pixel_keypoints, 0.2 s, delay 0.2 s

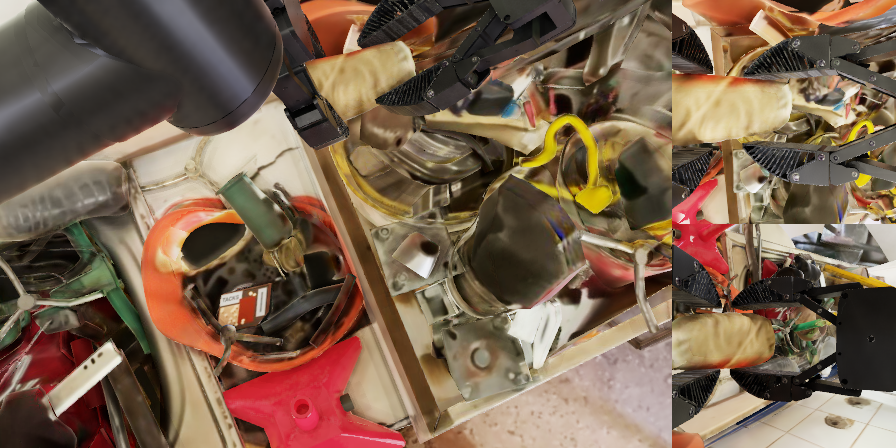R 40 -130 560, -79 40 46, -26 -90 35, 54. L -12 -111 569, 32 25 91, 26 90 -34, 66. Camera 792, 0 -37 -93

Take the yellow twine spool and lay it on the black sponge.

R671156502549298515539250490 L415211502491398495461245508
